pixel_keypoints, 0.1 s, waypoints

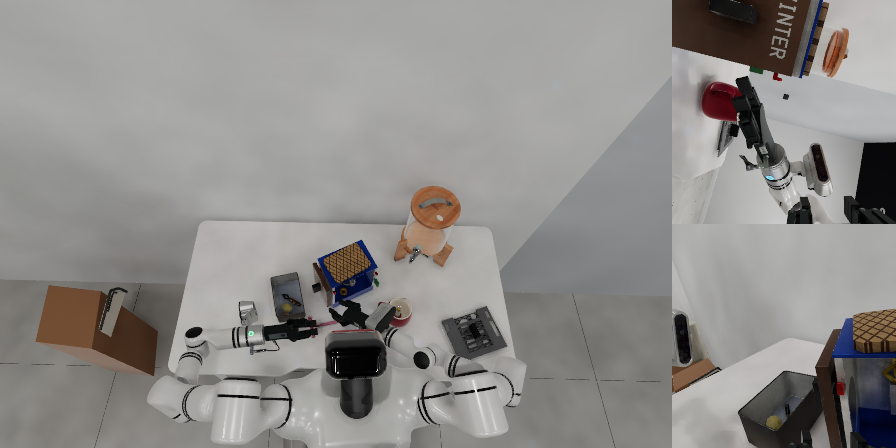R 5 268 1308, -74 -28 61, 66 -51 56, 39. L -67 295 1153, 99 -11 5, -4 -70 -71, 37. Camera 1396, 0 -50 -87

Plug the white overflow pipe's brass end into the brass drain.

R530652490493655487504632496 L435663501476646498477663503
